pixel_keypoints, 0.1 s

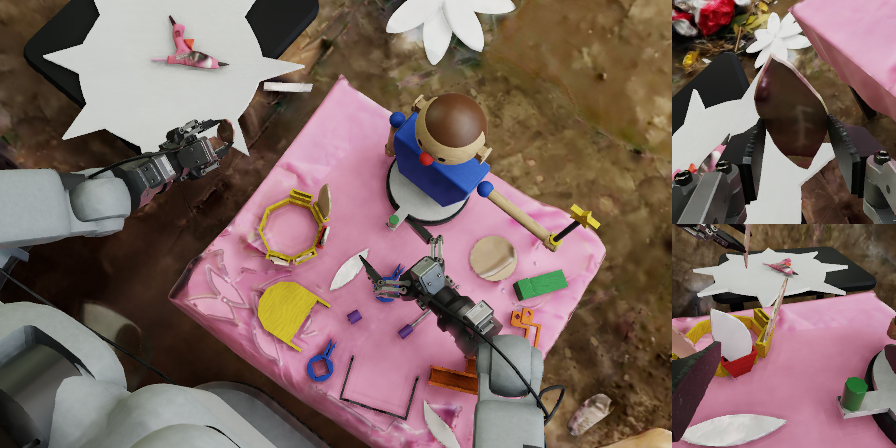R 78 23 1195, -61 -65 45, 78 -61 16, 100. L -201 -162 1254, 49 -44 75, 43 87 23, 39. Camera 1275, 0 -26 -97

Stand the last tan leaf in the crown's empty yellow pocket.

R592593500 L363423492408385487402372495
